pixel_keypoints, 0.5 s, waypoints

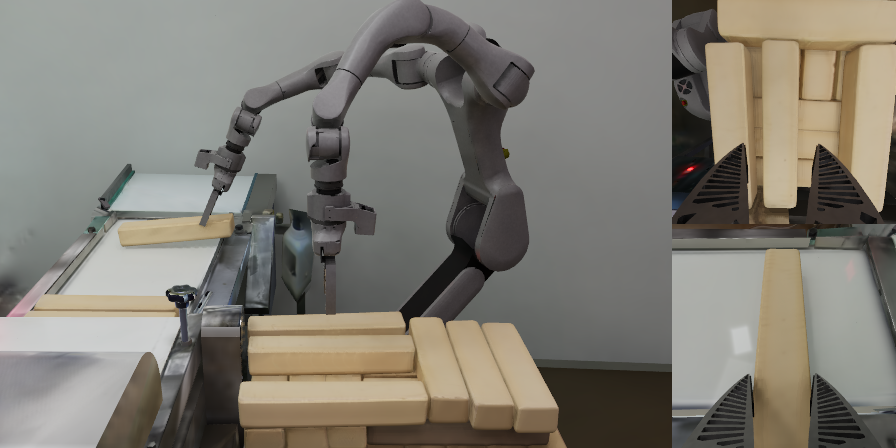R -410 -22 2348, -40 86 32, 1 -34 94, 78. L -13 157 1578, 0 94 34, 6 34 -94, 90. Camera 876, 0 -94 -34

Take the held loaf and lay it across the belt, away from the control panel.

R372440498356496500362483496 L494532500495627502493595498
